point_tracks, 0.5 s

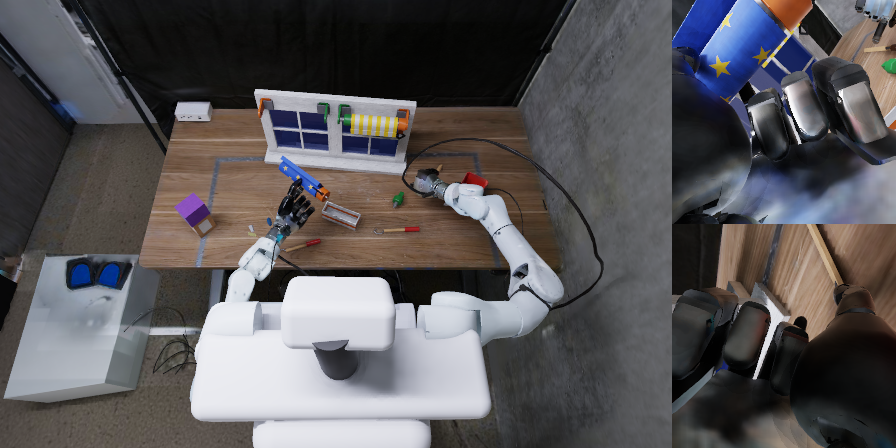R 335 -141 1458, 36 -21 91, 86 45 -24, 39, tips -25 -137 245, -24 -188 246, -5 -142 145, 20 -138 143, 37 -147 131. L -97 -129 1220, 52 -80 -30, 40 -8 91, 40, tips -45 142 232, -45 193 230, -20 155 132, 0 156 130, 15 166 116. Camera 1308, -2 -46 -89
0: (422.3, 189.7, 1.349)
1: (420.4, 182.1, 1.465)
2: (435.2, 188.9, 1.451)
3: (-0.025, -0.137, 0.245)
4: (-0.024, -0.188, 0.246)
5: (-0.005, -0.142, 0.145)
6: (0.020, -0.138, 0.143)
7: (0.037, -0.147, 0.131)
10: (285.1, 213.5, 1.256)
11: (308.8, 182.0, 1.248)
12: (299.5, 181.6, 1.193)
13: (-0.045, 0.142, 0.232)
14: (-0.045, 0.193, 0.230)
15: (-0.020, 0.155, 0.132)
16: (0.000, 0.156, 0.130)
17: (0.015, 0.166, 0.116)

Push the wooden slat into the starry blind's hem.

0: (421.3, 192.8, 1.368)
1: (419.5, 185.2, 1.484)
2: (433.9, 191.8, 1.470)
6: (0.021, -0.138, 0.143)
10: (283.9, 212.8, 1.258)
11: (306.1, 181.6, 1.238)
12: (300.8, 181.5, 1.206)
14: (-0.045, 0.194, 0.230)
